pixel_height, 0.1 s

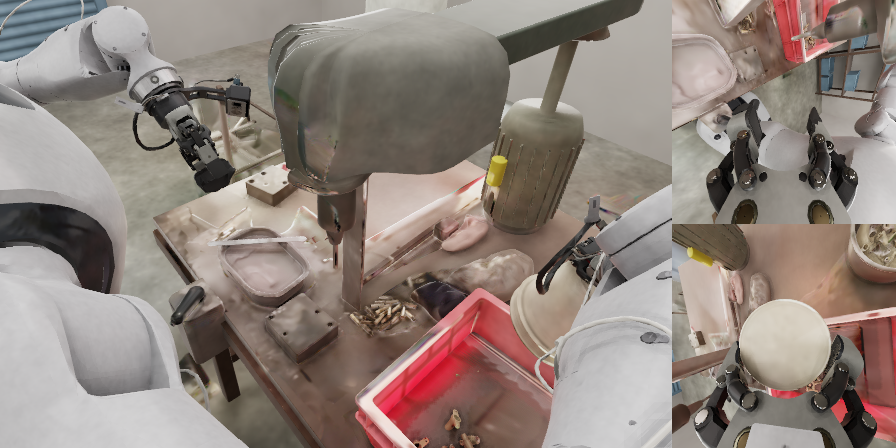R 329 420 370, 31 76 56, 51 37 -78, 112. L -178 393 578, 58 63 -51, 25 -74 -63, 62. Camera 687, 0 64 77, 100 0 0

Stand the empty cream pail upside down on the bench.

R608277270493502494489 L220177294500500500501
